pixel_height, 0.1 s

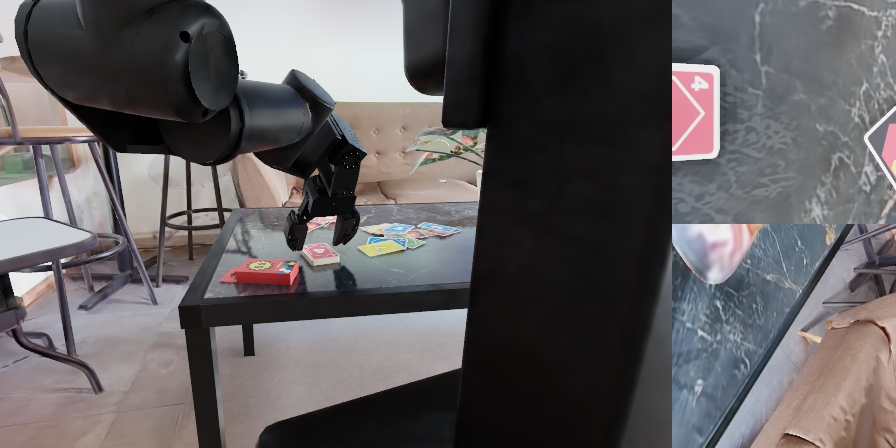R 565 14 964, -65 58 50, 61 0 79, 82. L -36 236 688, -18 86 48, 93 -1 36, 65. Camera 256, 0 27 96, 100 0 0

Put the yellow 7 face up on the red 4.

L318244026500500500500
